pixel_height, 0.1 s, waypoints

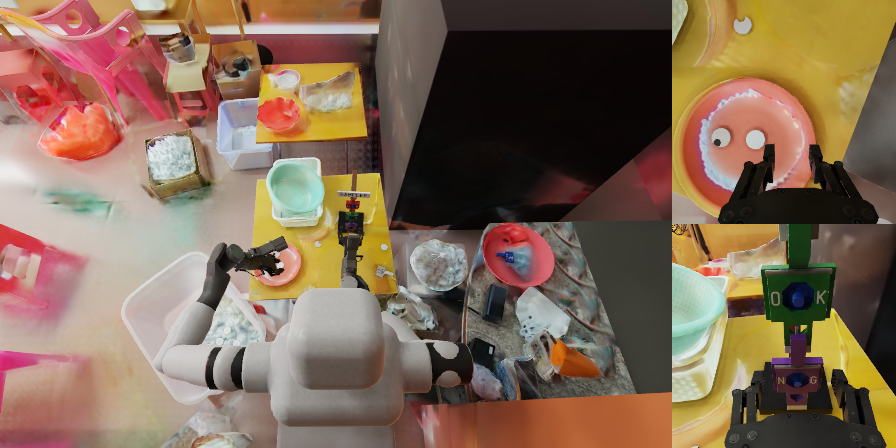R 59 1277 632, 6 18 98, 100 0 -7, 64. L -213 1286 484, 47 85 22, 42 0 -91, 32. Camera 1414, 0 89 46, 100 0 0

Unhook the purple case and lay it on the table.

R351228135500500500501 L280266128500500500499
